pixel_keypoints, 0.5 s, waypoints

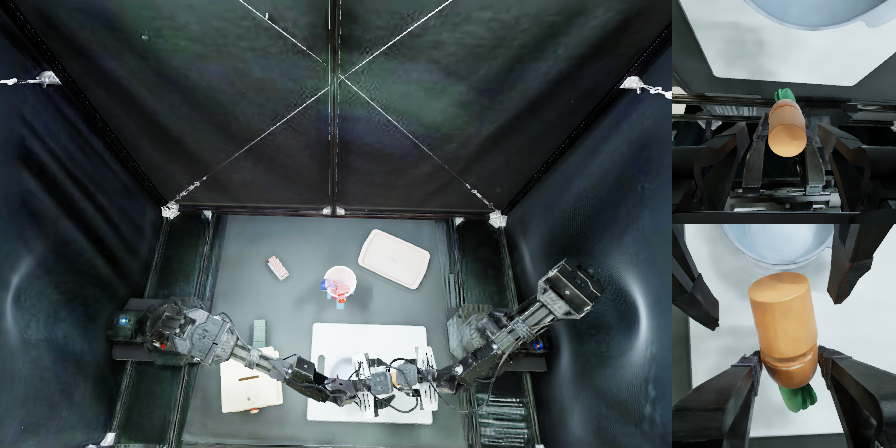R 182 427 1046, -54 35 76, 2 -90 43, 38. L 142 424 1022, 79 15 60, -14 -90 41, 63. Camera 1241, 1 -42 -91

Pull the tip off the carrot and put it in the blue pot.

R598728500566737508566725493 L520738482555725468556737493
